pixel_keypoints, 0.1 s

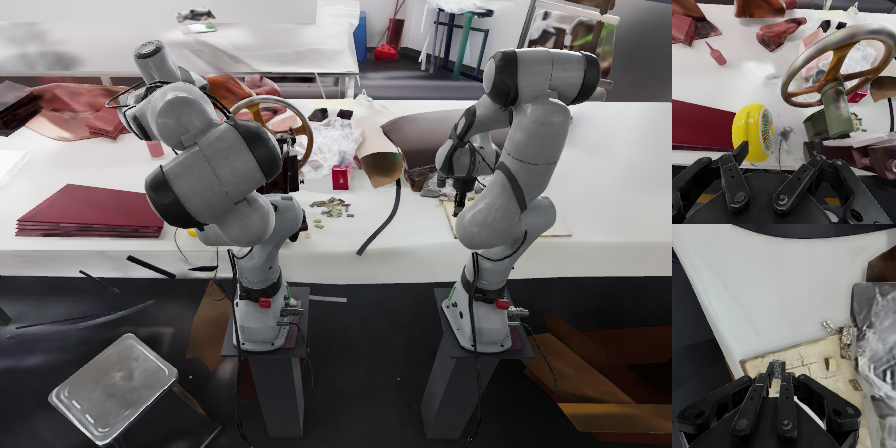R 439 -42 1433, 1 76 65, 25 -64 73, 15. L -412 -258 1200, 3 38 93, 100 -3 -2, 88. Camera 966, 0 -75 -66

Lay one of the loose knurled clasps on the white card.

R637440497630483502630478493
